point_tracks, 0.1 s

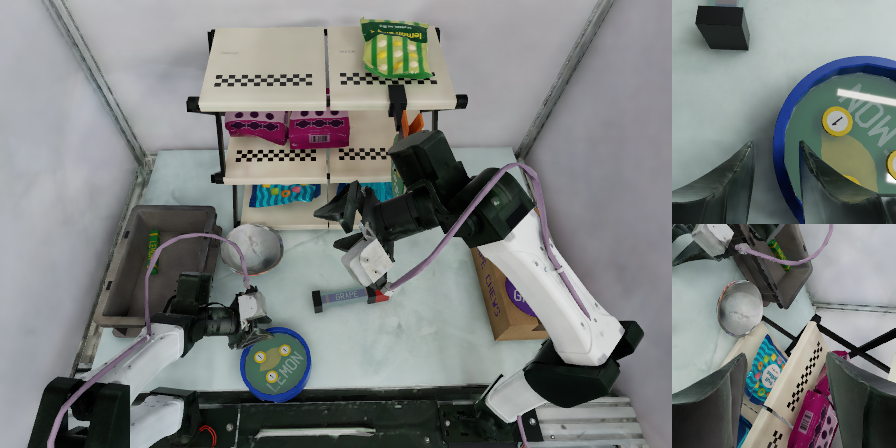R -8 10 632, -86 34 38, -49 -76 -44, 60. L -149 227 898, 86 10 50, 23 80 -56, 30. Camera 925, 1 -56 -83
0: (402.6, 203.3, 0.587)
1: (343.1, 249.6, 0.650)
2: (317.8, 210.9, 0.615)
10: (212.9, 329.0, 0.838)
11: (269.7, 338.6, 0.884)
12: (266.5, 317.0, 0.912)

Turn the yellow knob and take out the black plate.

0: (402.6, 203.4, 0.587)
1: (343.1, 249.7, 0.650)
2: (317.7, 211.0, 0.615)
10: (213.2, 330.4, 0.841)
11: (269.2, 338.8, 0.891)
12: (266.1, 319.0, 0.917)
